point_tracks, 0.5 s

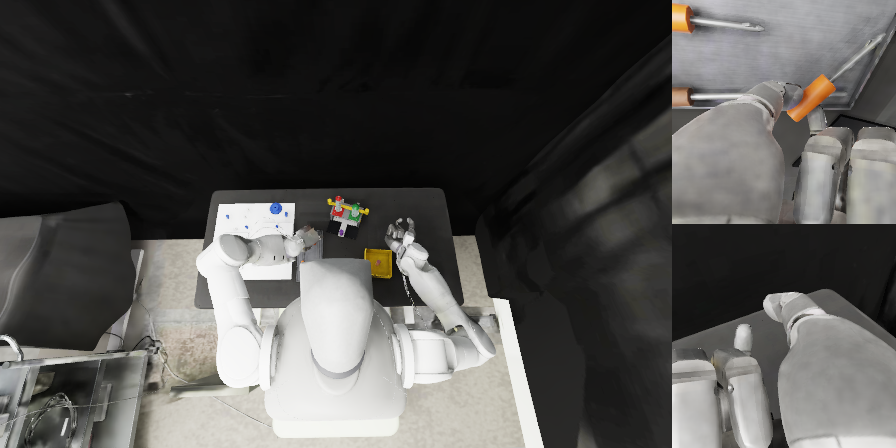R 288 -19 1159, 27 -91 32, 72 -3 -69, 24, tips -40 -79 197, -37 -108 195, -19 -77 100, 0 -79 94, 19 -84 81. L -105 85 1288, -4 18 98, 64 -76 16, 13, tips -39 87 192, -38 108 194, -17 76 101, 2 78 95, 22 81 85. Camera 1268, -1 -37 -93
0: (399.0, 246.3, 1.120)
1: (400.0, 219.8, 1.174)
2: (409.4, 219.3, 1.144)
3: (-0.040, -0.079, 0.197)
4: (-0.037, -0.108, 0.195)
5: (-0.019, -0.077, 0.100)
6: (0.000, -0.079, 0.094)
7: (0.019, -0.084, 0.081)
10: (312.1, 239.0, 1.170)
11: (315.7, 239.5, 1.291)
12: (311.1, 245.0, 1.285)
13: (-0.039, 0.087, 0.192)
14: (-0.038, 0.108, 0.194)
15: (-0.017, 0.076, 0.101)
16: (0.002, 0.078, 0.095)
17: (0.022, 0.081, 0.085)

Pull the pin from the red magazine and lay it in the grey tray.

0: (399.0, 246.3, 1.120)
1: (399.7, 219.8, 1.175)
2: (409.6, 219.3, 1.143)
10: (311.5, 240.3, 1.176)
11: (312.0, 240.7, 1.296)
12: (308.9, 243.6, 1.292)
